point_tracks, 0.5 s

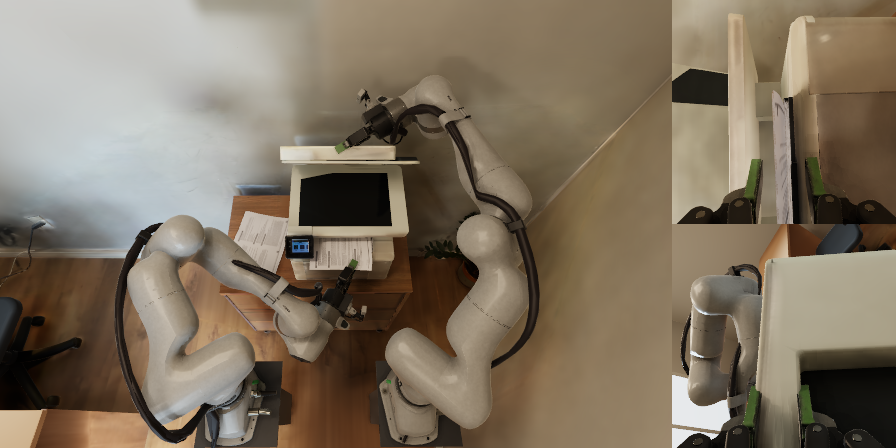R 11 -221 1056, -86 50 4, -2 -10 99, 29. L 59 142 1211, 48 -74 47, -1 53 85, 35. Camera 1348, 1 -48 -88
0: (375.1, 128.2, 1.052)
1: (340.0, 148.1, 1.032)
2: (339.6, 149.9, 1.080)
10: (336.4, 295.7, 1.155)
11: (352.9, 269.5, 1.234)
12: (353.8, 262.5, 1.187)

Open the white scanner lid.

0: (375.0, 128.7, 1.052)
1: (339.7, 149.2, 1.050)
2: (339.5, 149.6, 1.070)
10: (339.0, 294.4, 1.159)
11: (356.2, 266.4, 1.224)
12: (356.5, 263.8, 1.206)
